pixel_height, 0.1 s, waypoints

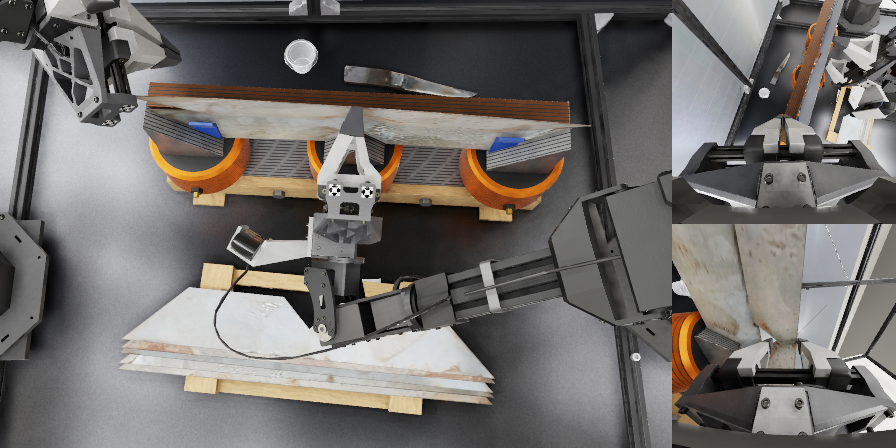R 10 576 266, 7 -26 96, 1 -96 -27, 43. L -176 541 325, 61 75 25, 28 8 -96, 0. Camera 805, -1 97 26, 100 1 0

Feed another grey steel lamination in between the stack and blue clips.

R353130208500499497486 L170055265500499500500
